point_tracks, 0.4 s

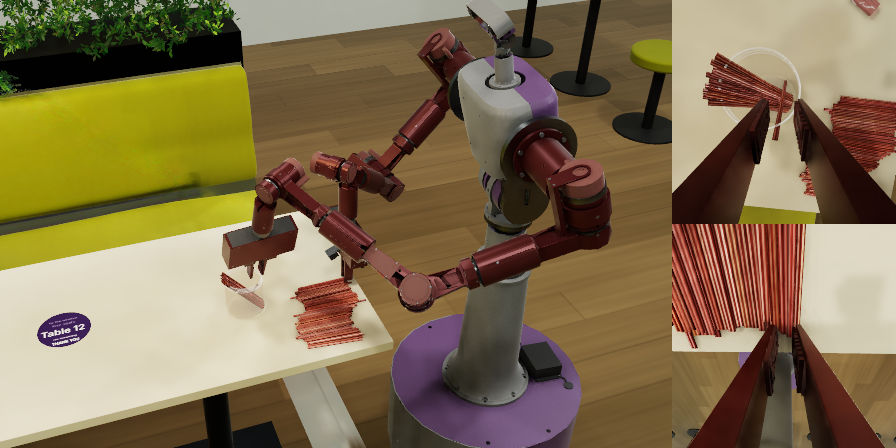R 28 126 1999, -1 83 56, -35 -52 78, 11. L -189 109 1846, -16 59 79, 89 -26 37, 20. Base. Camera 1255, 0 -83 -56
0: (347.5, 234.7, 1.932)
1: (349.1, 277.0, 1.987)
2: (344.6, 270.1, 2.011)
10: (259.9, 241.3, 1.751)
11: (263.6, 267.9, 1.854)
12: (247.7, 272.8, 1.839)
base: (0.000, 0.000, 0.000)

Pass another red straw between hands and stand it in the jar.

0: (347.5, 236.0, 1.935)
1: (349.1, 278.1, 1.990)
2: (344.8, 271.3, 2.013)
